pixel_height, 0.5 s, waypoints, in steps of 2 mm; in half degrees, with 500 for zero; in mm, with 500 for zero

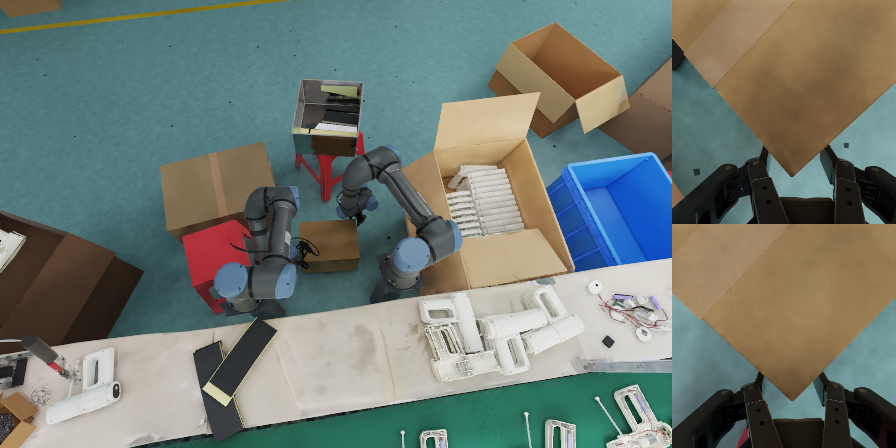R -196 1839 562, 12 99 12, 75 -1 -66, 52. L 112 1847 820, -7 93 -35, -75 18 63, 53. Camera 2049, 0 92 40, 100 0 0

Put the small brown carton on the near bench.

R303261107500500500501 L354222105500500499499
